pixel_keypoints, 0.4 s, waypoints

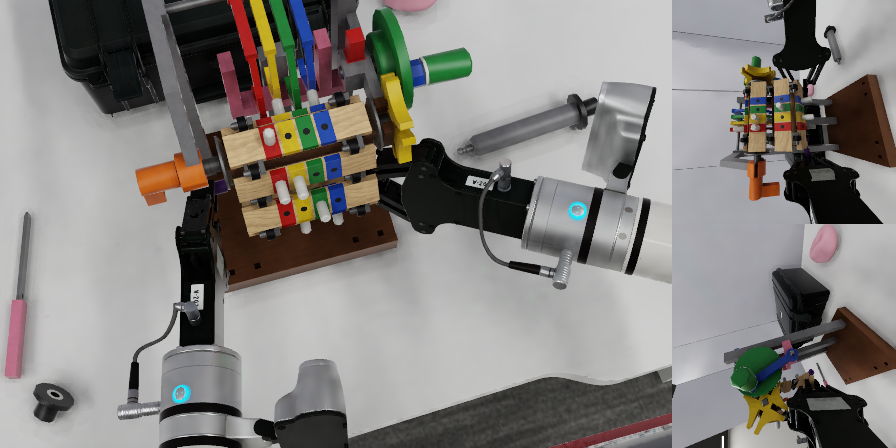R 20 -40 721, -94 -23 25, 8 58 81, 9. L -105 -20 725, -6 -87 48, 5 48 87, 9. Camera 822, 0 -34 -94

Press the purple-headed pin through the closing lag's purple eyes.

R673475500524413505525437494 L376670500379471495374453507
